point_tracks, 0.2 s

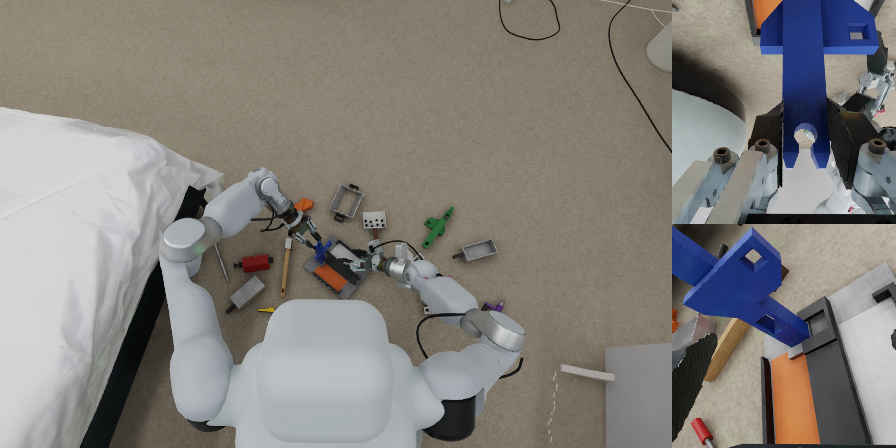R 30 111 1449, -84 -18 51, 54 -25 81, 101. L -62 75 1366, 54 66 52, 63 -73 26, 26. Camera 1495, 0 -34 -94
0: (374.2, 262.5, 1.388)
1: (335.3, 260.3, 1.400)
2: (352.8, 249.9, 1.498)
10: (296.6, 222.8, 1.303)
11: (322.0, 241.2, 1.372)
12: (313.2, 251.3, 1.360)

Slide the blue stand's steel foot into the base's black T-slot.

0: (374.2, 262.4, 1.388)
1: (335.3, 260.2, 1.400)
2: (352.8, 249.9, 1.498)
10: (297.9, 221.6, 1.306)
11: (321.7, 241.9, 1.372)
12: (315.2, 249.0, 1.364)
